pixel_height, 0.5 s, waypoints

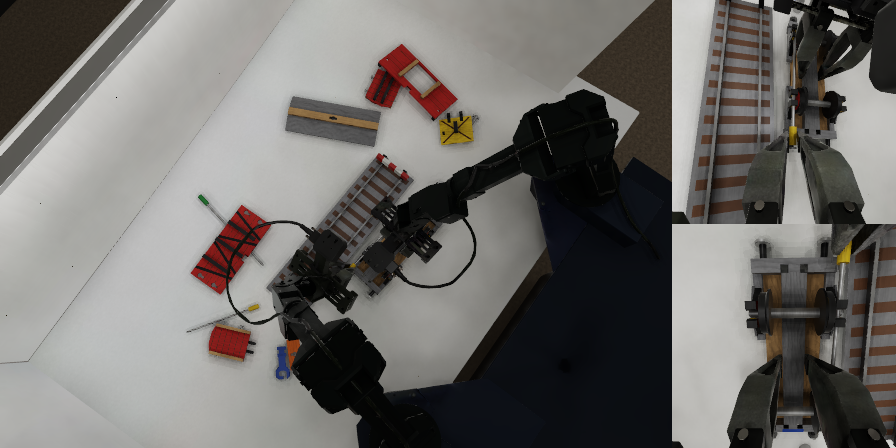R 126 1258 229, -12 98 -13, -73 0 69, 24. L 21 1233 172, 56 75 34, 73 -26 -64, 8. Camera 1280, 0 98 21, 100 0 0

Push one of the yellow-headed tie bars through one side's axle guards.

R398245022500500500476 L351266047500499500492
